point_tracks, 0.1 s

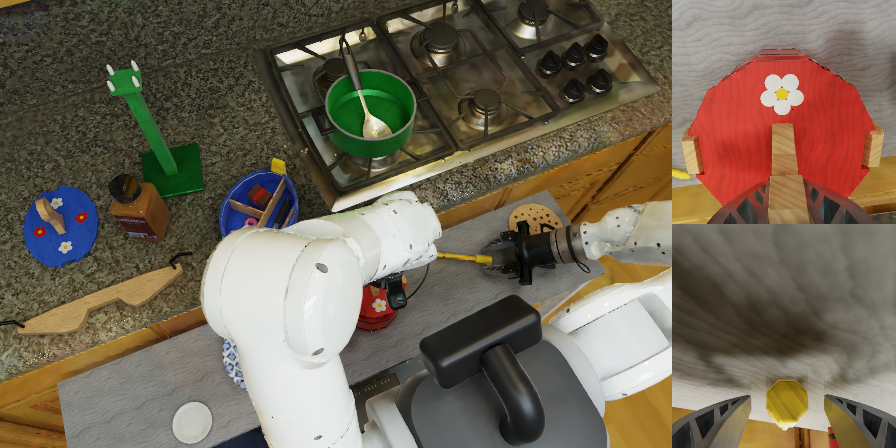R 343 81 1166, -76 21 61, -13 88 -46, 39. L 76 108 1001, -5 33 94, -96 24 -13, 14. Camera 977, 0 -46 -89
0: (538.6, 250.1, 1.092)
1: (485.8, 247.7, 1.179)
2: (486.0, 271.2, 1.152)
10: (382.5, 263.4, 0.888)
11: (366.2, 281.3, 0.998)
12: (382.6, 276.9, 1.003)

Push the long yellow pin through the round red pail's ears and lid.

0: (538.1, 250.5, 1.094)
1: (485.5, 255.4, 1.173)
2: (485.5, 263.9, 1.163)
10: (381.7, 267.4, 0.902)
11: (369.0, 283.9, 1.014)
12: (378.5, 281.3, 1.016)
